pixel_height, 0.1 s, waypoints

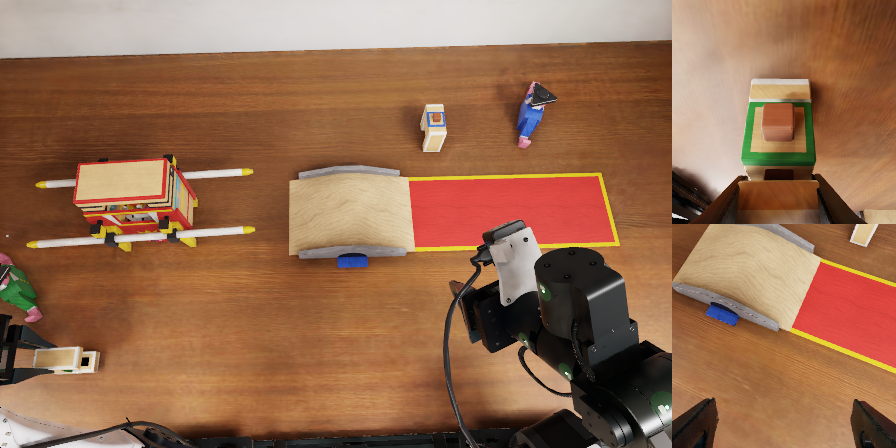R 183 586 154, -28 74 61, 91 1 41, 65. L -425 732 70, 50 87 1, -5 2 100, 31. Camera 793, 0 93 36, 100 0 0

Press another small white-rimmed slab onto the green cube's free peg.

R479279207499499500501 L051361047500500500469
